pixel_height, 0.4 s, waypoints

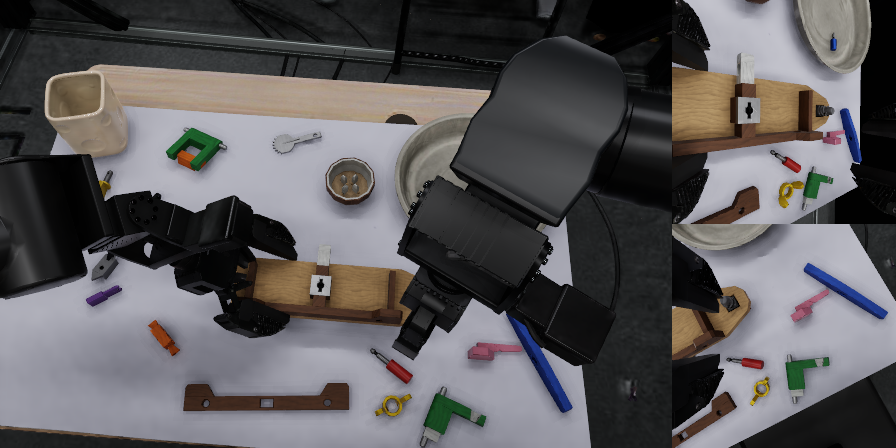R 102 611 159, 0 100 0, -54 0 -84, 43. L -56 695 217, 70 71 -7, -9 -1 -100, 76. Camera 759, 0 91 41, 100 0 0

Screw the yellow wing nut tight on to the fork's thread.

R411356122498448500507 L294289064500500500459
